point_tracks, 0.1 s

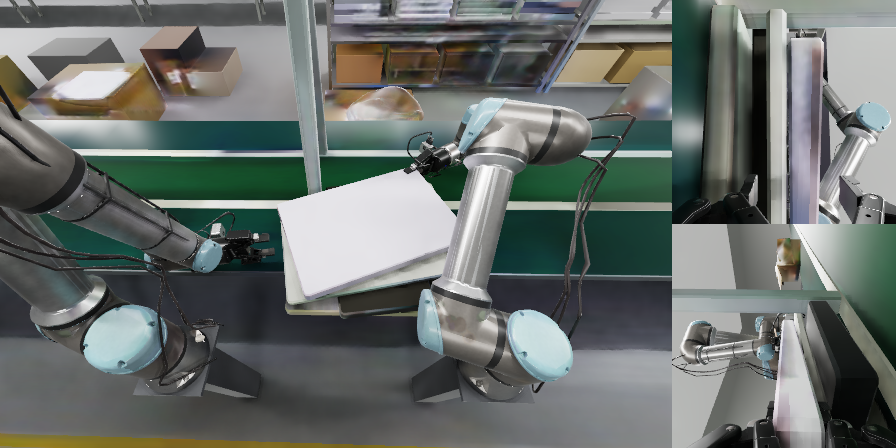R 241 -165 906, -84 44 -31, 1 60 80, 33. L -187 60 757, 99 -12 6, -2 -59 -81, 70. Camera 744, -1 -60 -80
0: (432.7, 162.4, 0.944)
1: (408.6, 169.4, 0.885)
2: (405.4, 181.0, 0.927)
10: (227.1, 250.3, 0.749)
11: (266.6, 236.3, 0.721)
12: (273.4, 253.1, 0.793)

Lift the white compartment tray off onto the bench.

0: (433.8, 159.4, 0.933)
1: (408.4, 170.0, 0.887)
2: (407.2, 174.5, 0.903)
10: (227.1, 250.3, 0.749)
11: (266.6, 236.3, 0.721)
12: (273.5, 253.2, 0.793)
